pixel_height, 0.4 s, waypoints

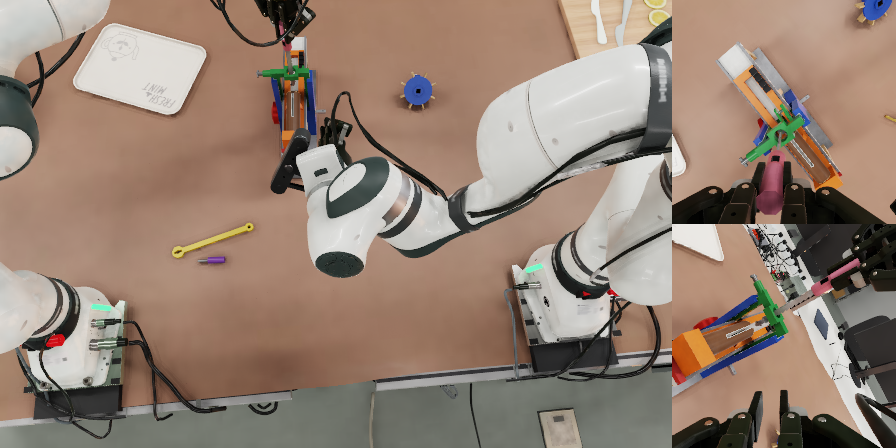R -23 828 489, -7 44 90, 44 -79 42, 19. L -104 756 650, -3 100 -2, 80 1 -60, 19. Camera 1088, -1 94 33, 100 1 0

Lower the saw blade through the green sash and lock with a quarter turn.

R328128260500500500499 L285039319500500500482
